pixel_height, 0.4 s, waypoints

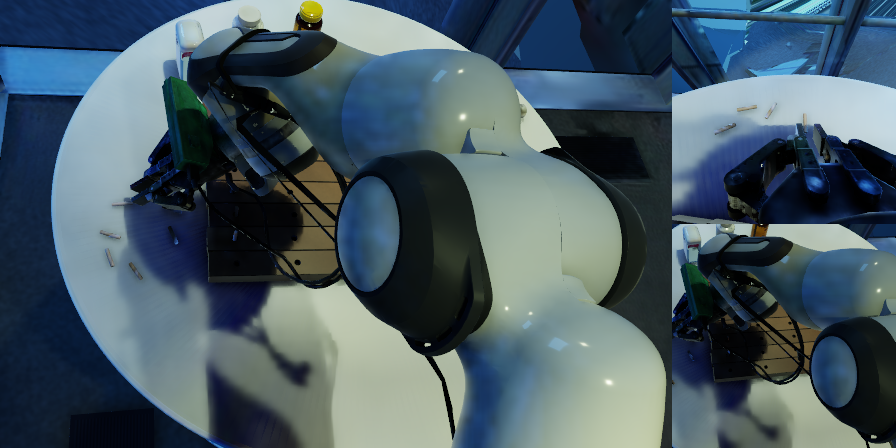R -115 816 490, -70 69 -17, -24 0 97, 18. Camera 850, 19 85 49, 98 -21 0

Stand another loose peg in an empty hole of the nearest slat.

R131196024501501498500
